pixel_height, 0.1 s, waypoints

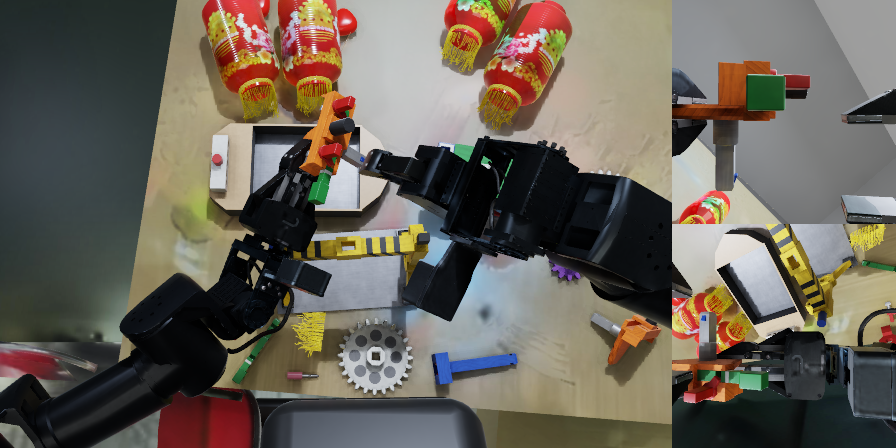R 61 737 238, -53 76 37, -74 -63 24, 55. L -34 812 292, 41 -15 90, 74 64 -23, 10. Camera 1162, 0 97 24, 100 0 0

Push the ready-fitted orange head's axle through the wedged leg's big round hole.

R389175424500500500501 L330156339500500500490
